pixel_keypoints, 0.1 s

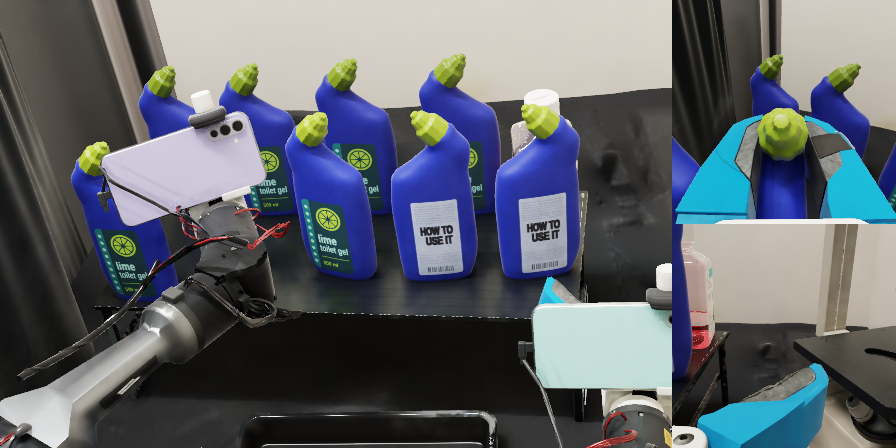R 300 61 969, 25 -59 77, 96 5 -28, 141. L -164 -93 1122, -23 -47 85, 95 -28 11, 33. Camera 883, -16 -81 -57

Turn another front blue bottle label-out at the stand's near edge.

R790712500709581501869597499 L377456504403375507327406502
